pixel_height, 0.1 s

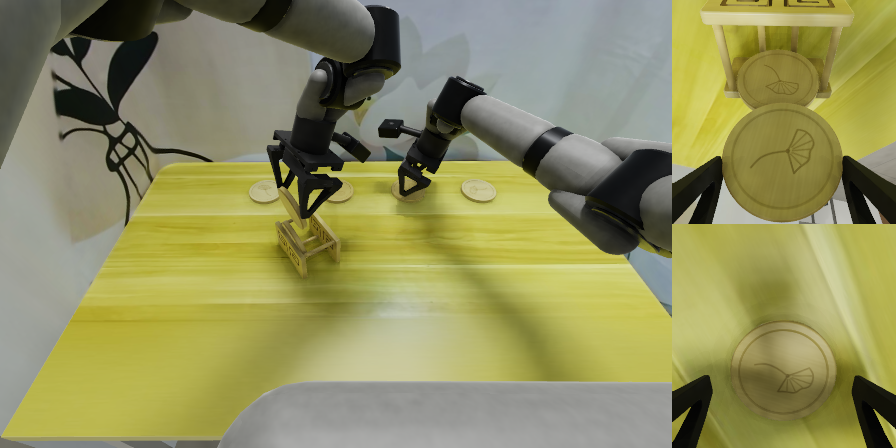R 164 461 580, -24 96 12, 44 0 90, 89. L -67 350 394, -30 93 -21, 55 -1 -83, 74. Base. Camera 499, 0 72 69, 100 0 0

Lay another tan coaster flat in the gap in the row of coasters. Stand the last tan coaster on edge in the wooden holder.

R412176047500500500501 L297196149500501501485 B500500500
